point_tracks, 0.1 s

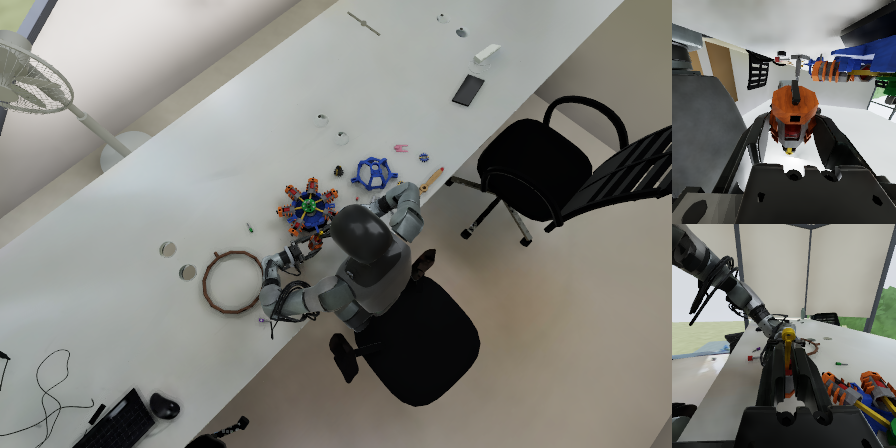R -51 37 1126, -83 43 -37, -53 -80 26, 5. L -71 65 1172, 86 -42 28, -49 -83 27, 44. Camera 1235, -1 -30 -95
0: (349.8, 219.9, 1.171)
1: (322.6, 238.2, 1.123)
2: (318.7, 232.0, 1.130)
10: (284.2, 258.3, 1.138)
11: (311.2, 235.1, 1.181)
12: (319.9, 250.6, 1.163)

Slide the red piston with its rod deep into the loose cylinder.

0: (349.2, 220.5, 1.175)
1: (321.8, 238.3, 1.128)
2: (318.7, 233.4, 1.133)
10: (284.3, 258.3, 1.138)
11: (314.2, 240.4, 1.175)
12: (316.9, 245.2, 1.169)
